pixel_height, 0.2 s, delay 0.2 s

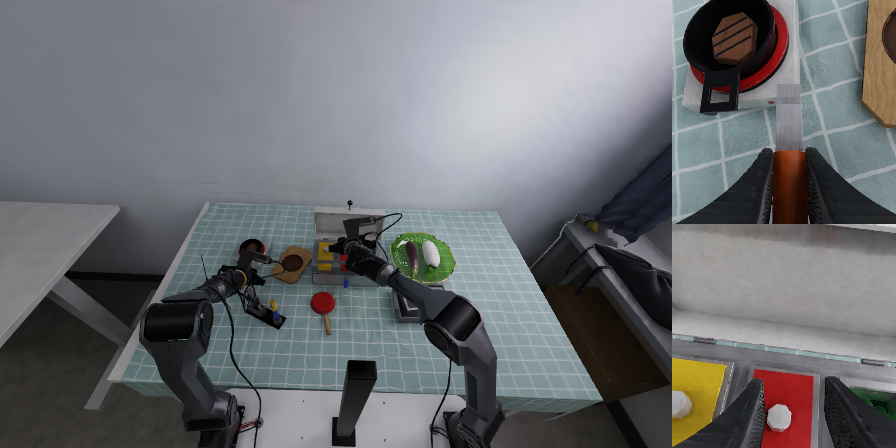R 64 678 584, -2 62 78, 99 -8 9, 33. L -281 792 536, -3 74 68, 94 24 -22, 17. Camera 865, 2 71 70, 100 -2 0

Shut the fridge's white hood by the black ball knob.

R354227244523490500501 L240265110485495515485
